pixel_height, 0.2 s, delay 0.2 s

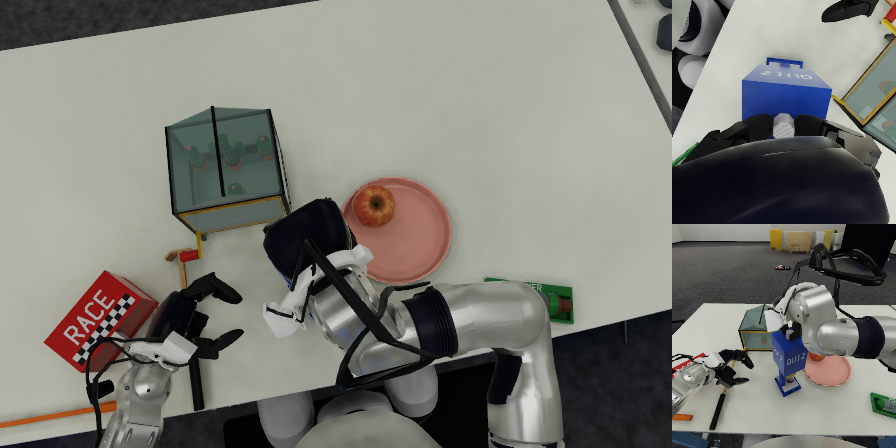R -36 511 115, -1 100 0, -70 -1 71, 17, tips -19 73 129, -19 96 123, -47 35 52. L -150 640 62, 86 51 10, -12 -1 99, 36, tips 21 61 133, 18 101 131, 49 36 55. Camera 755, 0 95 30, 100 0 0

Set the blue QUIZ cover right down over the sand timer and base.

R308264218502500501483t500500500 L235316115500500500506t500500500i500499500m500500500
